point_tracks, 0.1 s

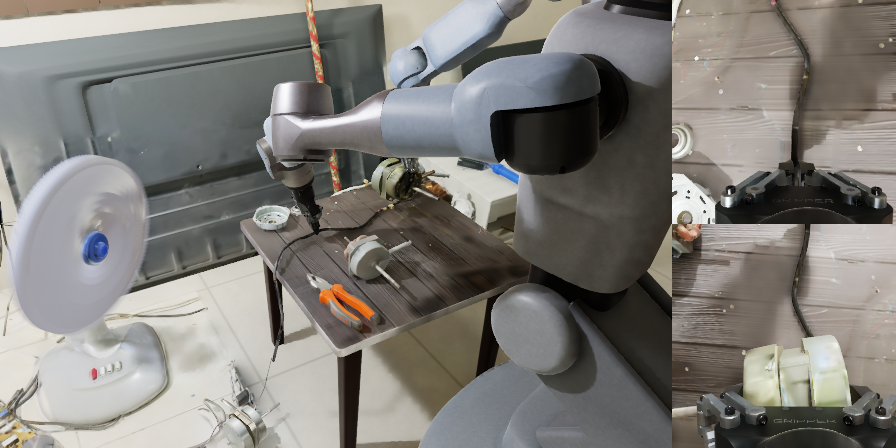R 150 -98 1458, -7 88 47, -55 -43 72, 93. L -49 17 1403, 18 65 74, 51 58 -64, 6. Camera 1196, 0 -85 -53
0: (400.0, 141.2, 1.401)
1: (408.5, 194.1, 1.417)
2: (381.0, 177.5, 1.498)
10: (305.2, 197.6, 1.315)
11: (318.7, 234.1, 1.394)
12: (313.6, 227.9, 1.411)

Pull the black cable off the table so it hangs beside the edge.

0: (400.0, 141.2, 1.401)
1: (403.3, 191.0, 1.432)
2: (385.8, 180.4, 1.484)
10: (288.7, 201.1, 1.281)
11: (302.3, 237.1, 1.364)
12: (298.5, 232.1, 1.377)
